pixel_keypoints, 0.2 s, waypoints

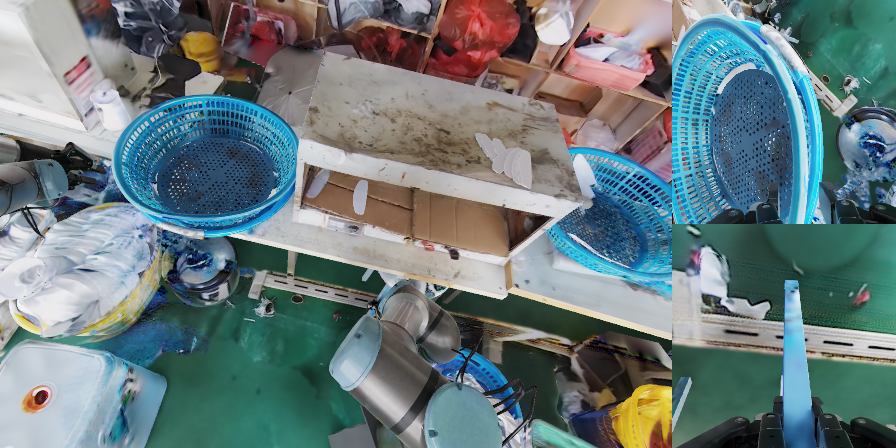R 188 357 1567, -16 -3 99, -98 -12 -16, 24. L -613 -123 880, 42 11 90, -68 70 23, 36. Camera 1703, 13 -54 -83

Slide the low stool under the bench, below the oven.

R549625504544613503539613505 L206409500255442501268414499
